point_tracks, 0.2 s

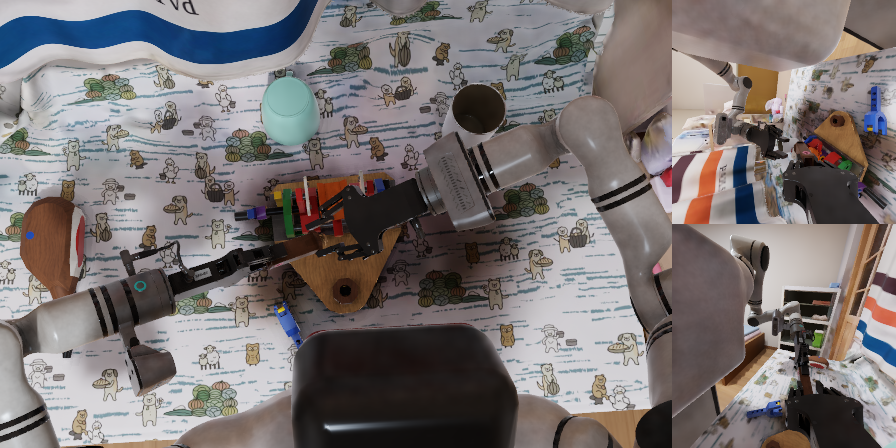R -14 15 755, -88 38 30, -37 -93 9, 31. L -81 40 771, 85 -27 44, -34 34 88, 22. Camera 964, 0 -20 -98
0: (413.3, 198.6, 0.719)
1: (331.9, 255.6, 0.753)
2: (316.8, 217.3, 0.757)
10: (179.8, 286.1, 0.718)
11: (267.8, 260.5, 0.789)
12: (276.1, 250.7, 0.753)

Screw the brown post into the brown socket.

0: (459.3, 212.6, 0.719)
1: (367.8, 253.8, 0.756)
2: (357.9, 214.4, 0.752)
10: (186.7, 278.6, 0.706)
11: (275.3, 260.4, 0.778)
12: (281.8, 257.5, 0.761)
